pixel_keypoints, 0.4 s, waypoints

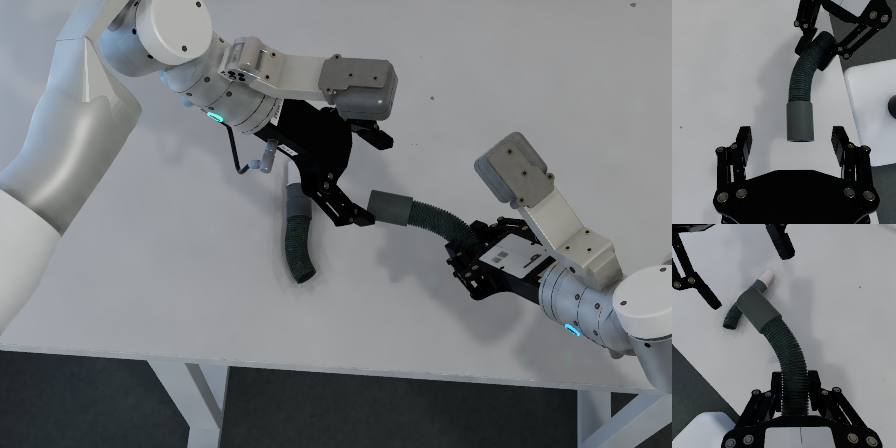R 124 17 974, -45 -24 86, 77 -60 24, 24. L 33 -42 963, 69 42 59, -22 90 -37, 72. Camera 1062, 0 -38 -93

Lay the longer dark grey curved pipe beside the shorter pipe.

R713581500622541502644514498 L460380518540533518560401516
